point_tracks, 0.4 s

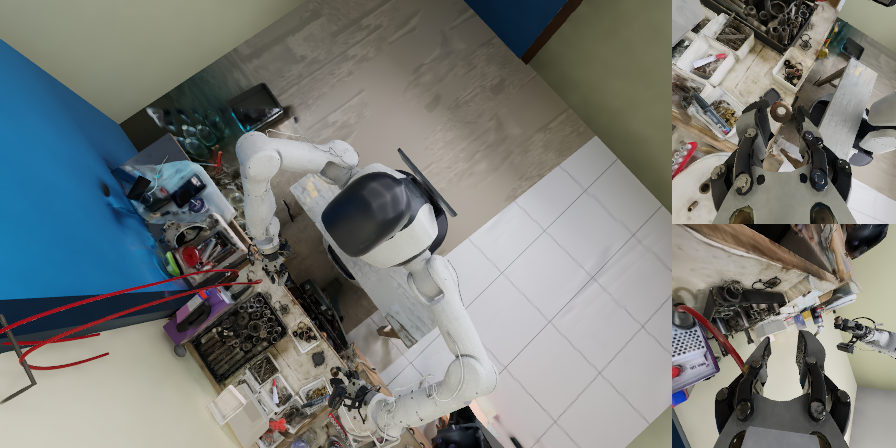R -223 224 1299, 15 88 45, 94 2 -33, 35. L 4 541 1212, -71 -27 66, 36 -93 0, 31. Camera 1453, 0 -17 -99
0: (271.1, 256.1, 1.244)
1: (272.1, 281.5, 1.308)
2: (284.7, 282.6, 1.290)
10: (362.1, 394.1, 1.133)
11: (339.5, 367.5, 1.212)
12: (334.4, 380.6, 1.212)

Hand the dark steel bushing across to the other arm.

0: (265.2, 247.6, 1.275)
1: (263.2, 270.6, 1.347)
2: (274.0, 274.9, 1.323)
10: (371.2, 402.3, 1.123)
11: (346.7, 381.8, 1.211)
12: (345.1, 390.6, 1.210)
